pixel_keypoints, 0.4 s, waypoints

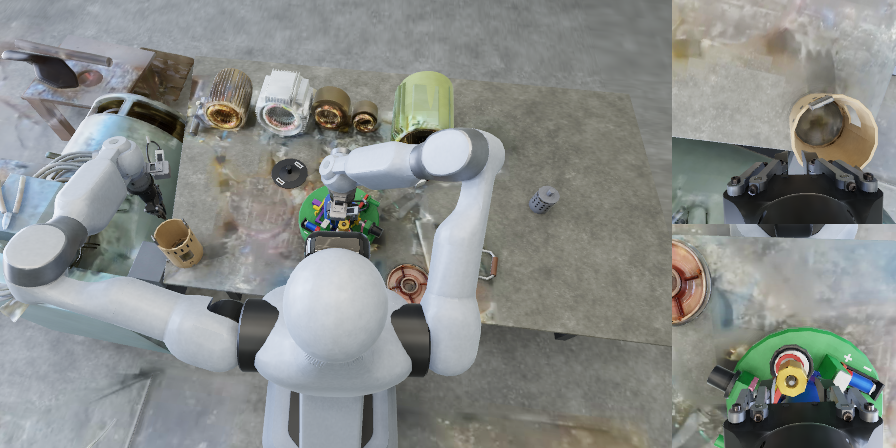R 20 0 1272, 2 43 90, -100 -5 4, 46. L -527 -26 1259, -2 46 89, 21 87 -45, 16. Camera 1291, 1 -46 -89

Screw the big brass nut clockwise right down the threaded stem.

R506474499513493507500509492 L315457500330495500330480500
